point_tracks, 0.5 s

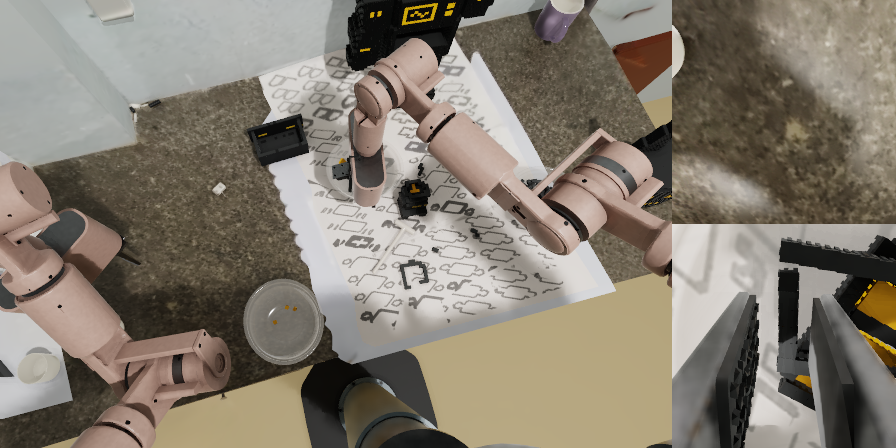R 54 -77 856, 2 28 96, -8 -96 28, 16. L -384 98 715, 2 29 96, 56 -80 23, 82. Camera 833, 0 -30 -96
0: (365.1, 162.4, 0.741)
1: (363.0, 194.9, 0.851)
2: (361.4, 178.6, 0.861)
10: (70.1, 267.4, 0.600)
11: (133.7, 256.8, 0.727)
12: (93.6, 305.4, 0.703)

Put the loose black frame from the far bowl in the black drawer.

0: (364.5, 162.4, 0.744)
1: (362.1, 194.6, 0.854)
2: (360.1, 178.6, 0.864)
10: (70.2, 267.4, 0.600)
11: (133.8, 256.8, 0.727)
12: (93.6, 305.4, 0.703)
